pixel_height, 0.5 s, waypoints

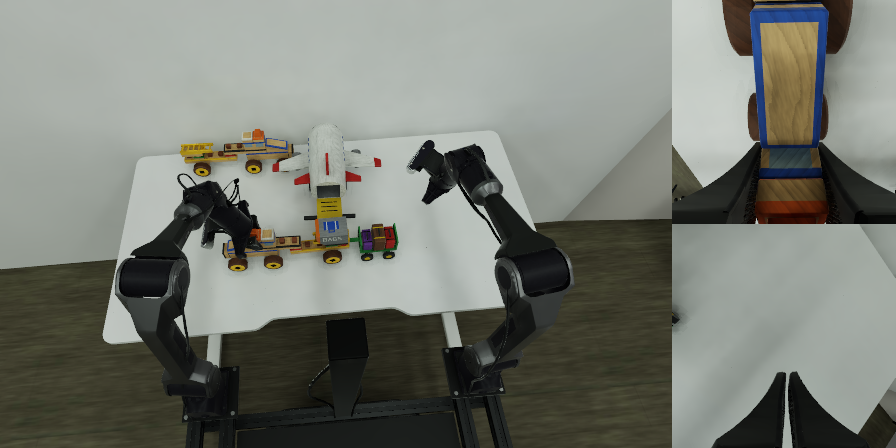R 245 804 577, 2 91 42, 63 -34 70, 2. L -210 903 470, 35 94 2, -6 1 100, 33. Camera 1007, -1 87 50, 100 1 0

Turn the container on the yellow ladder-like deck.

R412191195488472510570 L252237126500500500513
